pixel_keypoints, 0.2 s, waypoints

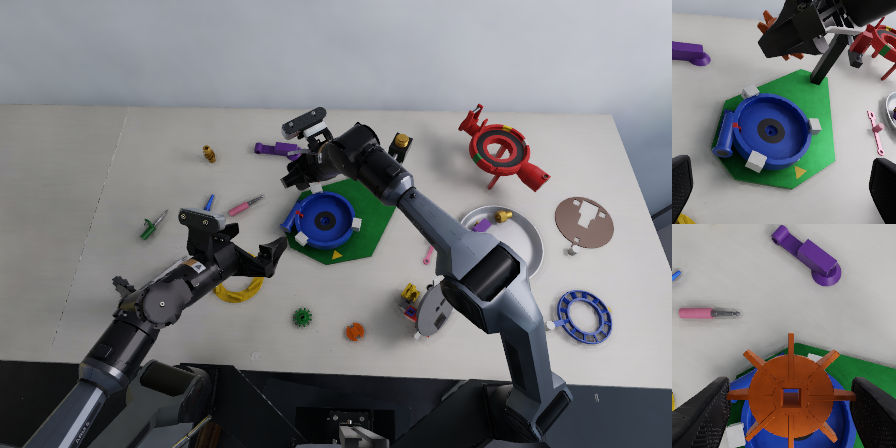R -50 -113 790, -34 -1 94, 82 -48 30, 68. L -139 22 690, 48 -40 78, 88 22 -43, 100. Camera 871, 0 -42 -91

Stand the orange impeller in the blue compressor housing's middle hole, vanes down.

R494438590468470586497445576 L371569500
